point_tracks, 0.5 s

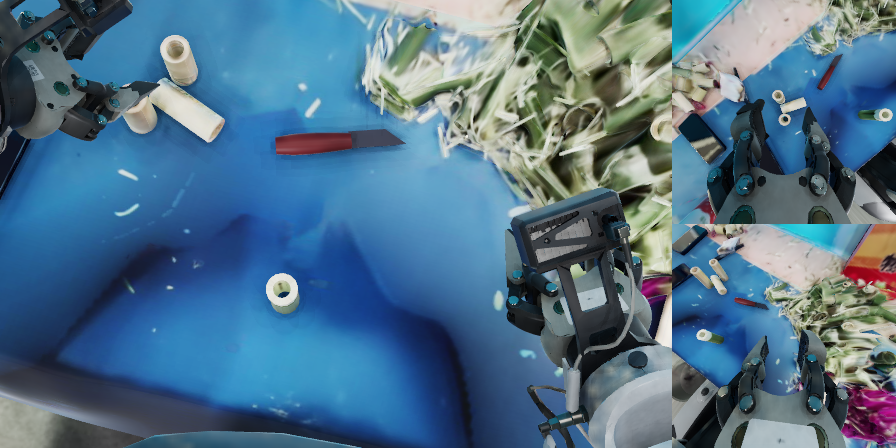R 156 6 856, -27 -67 69, 95 -32 6, 43. L -169 -128 885, 56 -30 78, 58 80 -11, 48. Camera 995, 0 -21 -98
0: (609.8, 349.0, 0.773)
1: (501.7, 244.9, 0.854)
2: (578.6, 218.5, 0.858)
10: (2.7, 93.1, 0.792)
11: (146.7, 96.1, 0.881)
12: (98.1, 28.0, 0.889)

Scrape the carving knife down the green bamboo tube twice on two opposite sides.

0: (538.8, 365.9, 0.787)
1: (419.9, 277.0, 0.864)
2: (489.3, 238.0, 0.870)
10: (63.5, 93.7, 0.813)
11: (195.9, 121.0, 0.904)
12: (161.9, 47.7, 0.913)
